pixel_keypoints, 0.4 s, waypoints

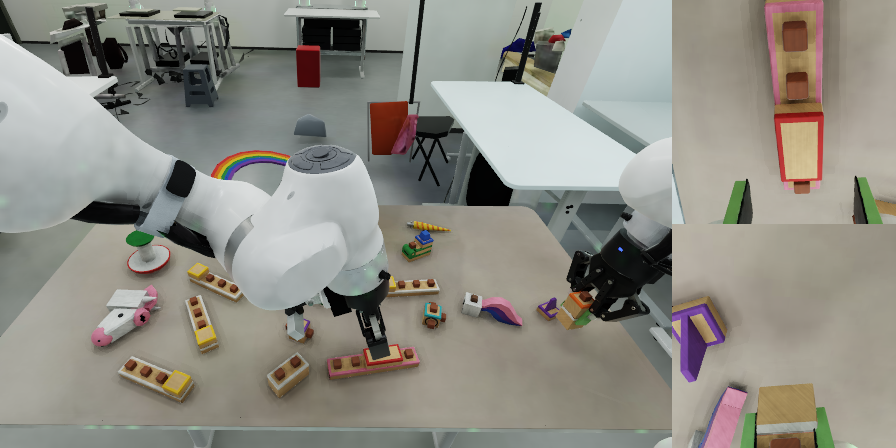R 421 155 627, -28 78 56, 18 62 -77, 32. L 68 182 579, 23 74 63, -17 -61 77, 53. Camera 584, 2 -79 -61

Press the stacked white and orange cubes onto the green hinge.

R679481641645550599651561642 L528599500536642497547695503
